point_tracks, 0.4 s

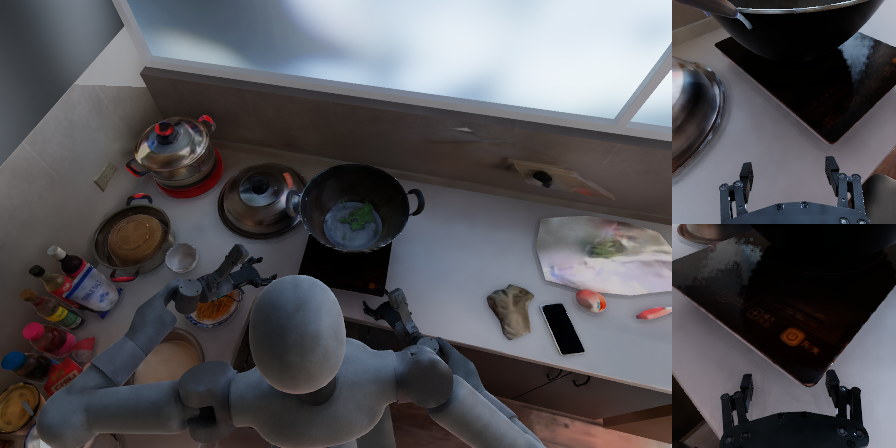R 129 240 1275, -48 -45 75, 85 -46 26, 70. L -218 139 1230, 67 -22 71, 65 64 -42, 70. Camera 1235, -3 -53 -85
0: (398.8, 323.1, 1.184)
1: (364.7, 306.5, 1.263)
2: (387.9, 292.0, 1.286)
10: (232.1, 281.5, 1.145)
11: (273.9, 279.3, 1.211)
12: (257.2, 259.1, 1.248)

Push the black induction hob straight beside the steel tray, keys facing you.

0: (398.3, 323.9, 1.188)
1: (363.8, 306.9, 1.264)
2: (386.8, 292.1, 1.288)
10: (232.1, 281.6, 1.145)
11: (273.9, 279.3, 1.211)
12: (257.2, 259.2, 1.248)
